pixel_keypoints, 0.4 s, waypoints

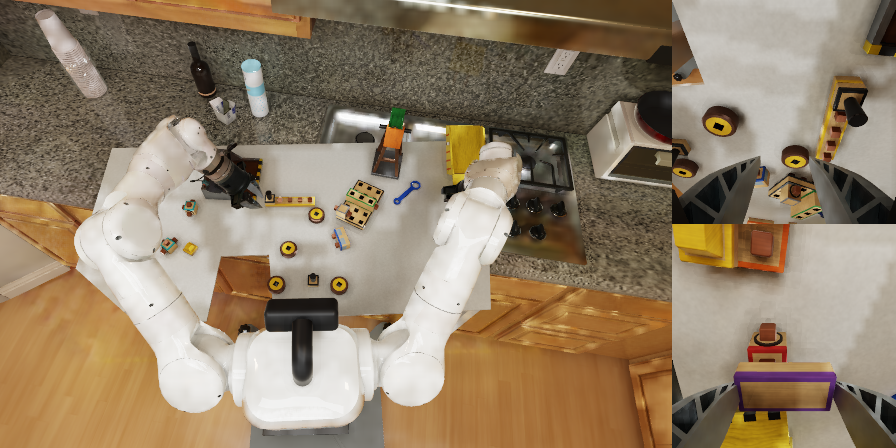R 384 -75 1197, 0 24 97, -100 -8 2, 63. L -218 -68 1105, 48 43 76, -4 -86 51, 36. Camera 1085, 2 -48 -88

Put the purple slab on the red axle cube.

R634445500628466501615464500 L397433500426451502425479498
